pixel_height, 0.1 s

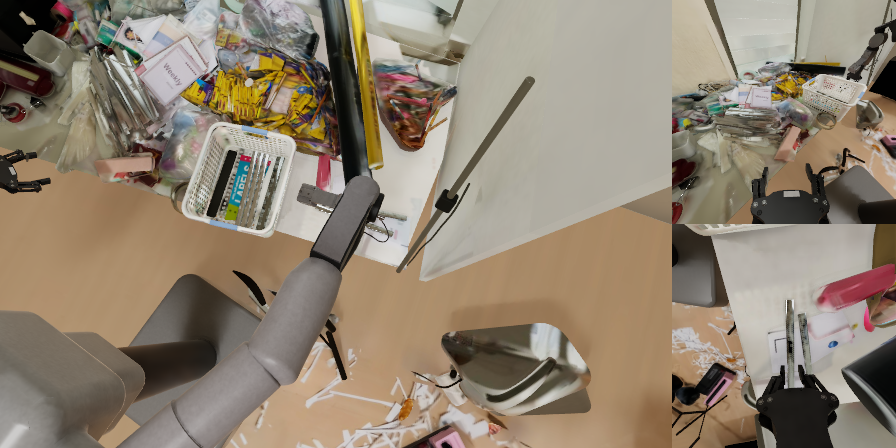R 53 1035 257, 5 99 10, 37 -11 92, 23. L -693 914 351, 69 57 45, 55 -1 -84, 70. Camera 1064, 0 97 23, 100 1 0

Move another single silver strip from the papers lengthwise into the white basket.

R358221018500499500499
